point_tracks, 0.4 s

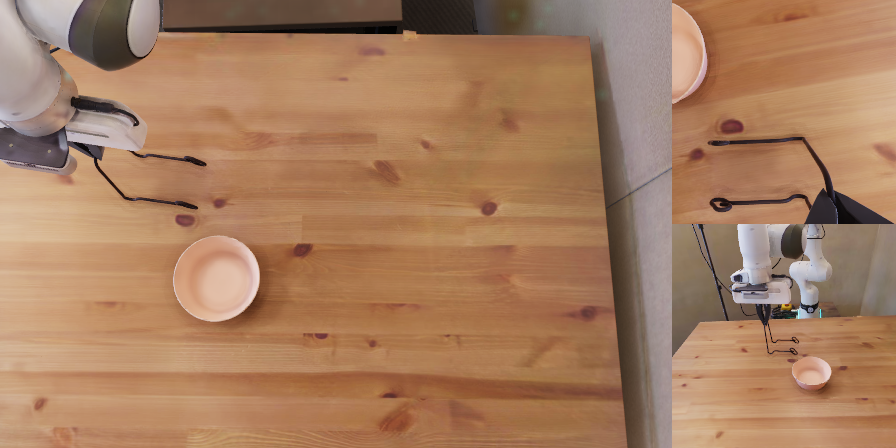R -337 -101 860, 2 25 97, -99 -15 6, 5. Camera 954, -1 -23 -97
0: (55.9, 115.5, 0.744)
1: (104.0, 152.9, 0.860)
2: (87.2, 150.4, 0.861)

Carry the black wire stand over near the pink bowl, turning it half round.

0: (61.1, 127.3, 0.761)
1: (105.5, 161.0, 0.878)
2: (91.9, 159.0, 0.879)
